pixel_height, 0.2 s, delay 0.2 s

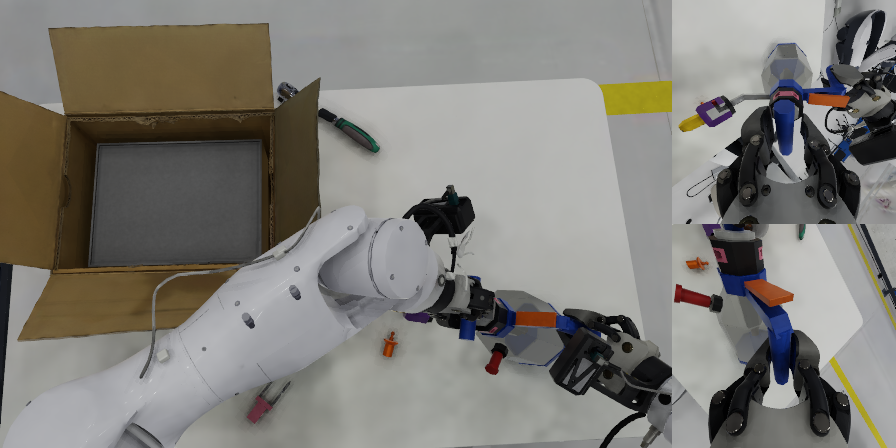R 304 814 73, -50 61 62, 49 -39 78, 17. L 179 783 86, 62 78 -11, 77 -63 -12, 34. Camera 970, 0 97 25, 100 0 0

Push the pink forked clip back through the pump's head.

R568321154500500500483 L475308190500500500501
